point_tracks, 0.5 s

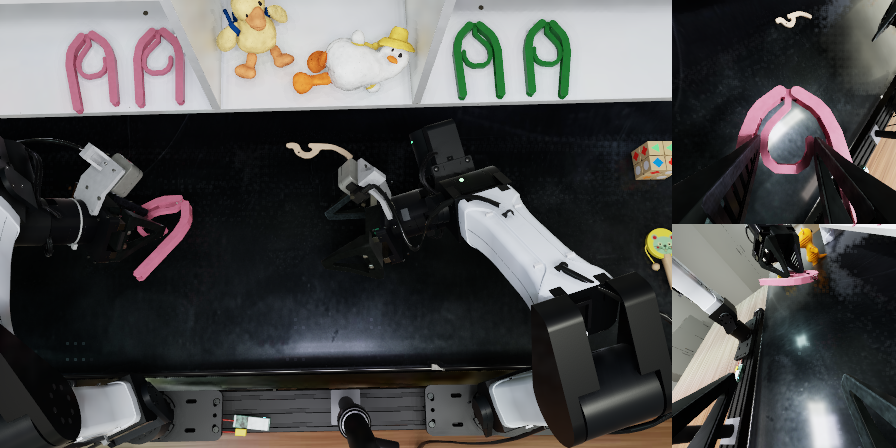R -4 18 773, -91 27 31, 4 -70 72, 92. L -262 -3 786, 64 0 77, 67 49 -56, 46. Camera 891, 1 -24 -97
0: (416.5, 212.5, 0.735)
1: (330.9, 267.6, 0.733)
2: (334.5, 209.3, 0.813)
10: (60.6, 221.8, 0.694)
11: (159.8, 234.0, 0.768)
12: (136.6, 210.9, 0.805)

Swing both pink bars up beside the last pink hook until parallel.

0: (462.0, 230.8, 0.717)
1: (367.8, 272.7, 0.739)
2: (387.1, 216.2, 0.816)
10: (8.9, 201.7, 0.672)
11: (93.8, 189.2, 0.776)
12: (82.9, 185.0, 0.783)
